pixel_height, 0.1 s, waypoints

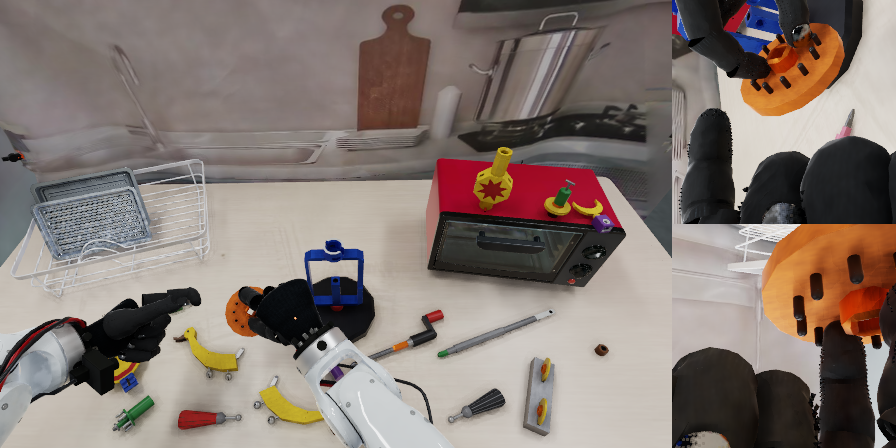R -164 548 323, -81 57 13, 18 46 -87, 18, tips -2 -143 190, 4 -169 185, -4 -127 90, 6 -125 86, 10 -127 69. L -236 476 294, 96 -18 23, 2 83 56, 31, tips -28 141 189, -22 173 183, -11 134 94, -1 132 79, 10 126 67. Camera 697, -2 72 69, 100 3 0

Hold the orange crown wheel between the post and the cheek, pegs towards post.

R247309155501500501482t500500500i500500500 L188303223500500500499
